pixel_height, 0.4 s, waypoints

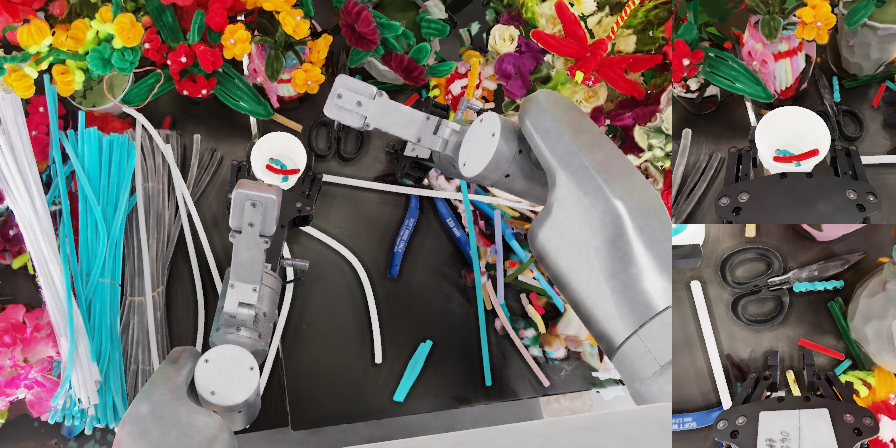R 72 1017 300, -33 88 34, 35 -22 91, 21. L -60 995 264, 15 31 94, 99 0 -16, 54. Camera 1035, 0 98 20, 100 0 0

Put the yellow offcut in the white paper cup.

R419141015500500500497 L279163040500500500499
